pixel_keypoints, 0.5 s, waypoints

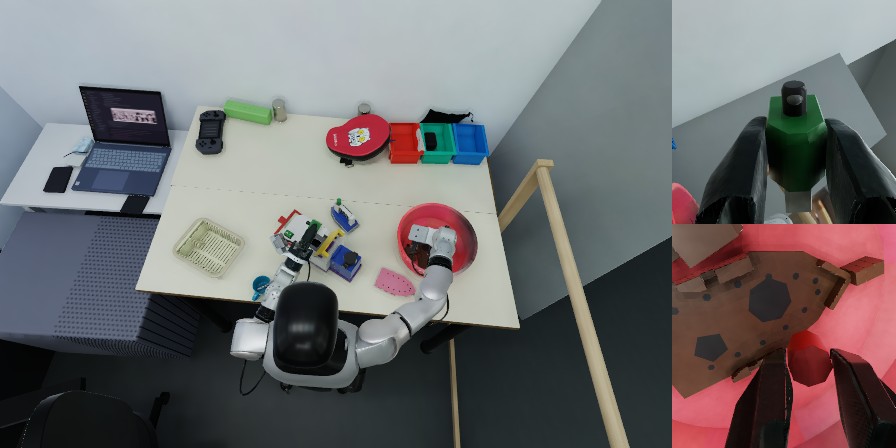R 318 59 1138, 9 12 99, 30 -95 8, 21. L -60 7 963, 49 -87 -10, -4 10 -99, 24. Camera 1083, 2 -47 -88

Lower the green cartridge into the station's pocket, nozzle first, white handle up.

R607520481597536483601512484 L458560500478505507479503493
